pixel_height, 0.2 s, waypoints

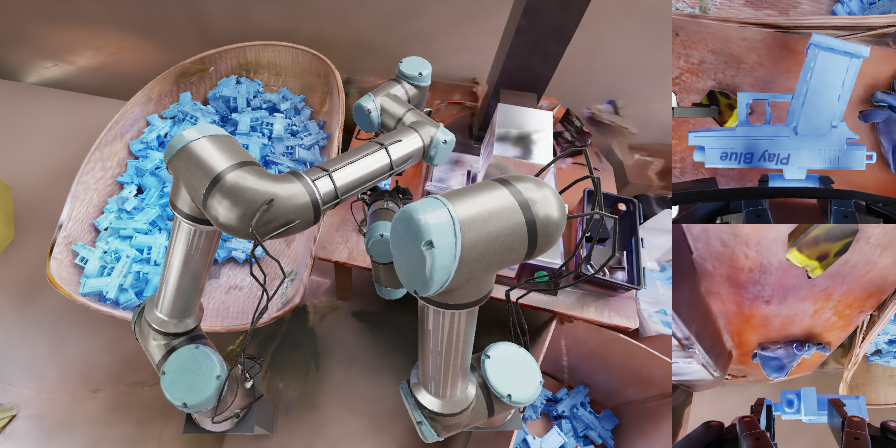R 111 828 666, 11 45 89, -99 -4 14, 55. L 155 831 730, 0 100 0, 14 0 99, 42. Camera 1461, -2 84 54, 100 3 0

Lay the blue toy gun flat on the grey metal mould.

R385183632500500500460 L399166630499500500460
